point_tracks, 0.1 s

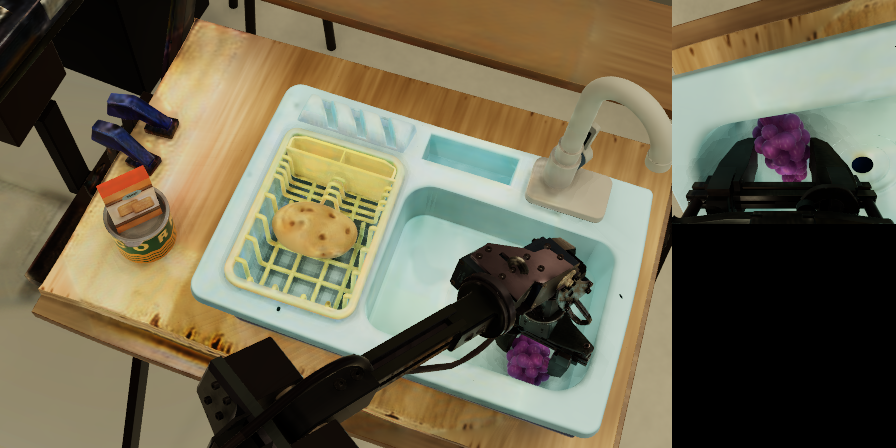R 183 115 807, 13 52 85, -83 -41 37, 40. Camera 798, 0 -47 -89
0: (542.8, 289.3, 0.705)
1: (562.7, 363.0, 0.796)
2: (503.9, 332.9, 0.818)

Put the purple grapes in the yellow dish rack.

0: (542.8, 289.6, 0.706)
1: (542.5, 353.2, 0.804)
2: (522.9, 343.0, 0.811)
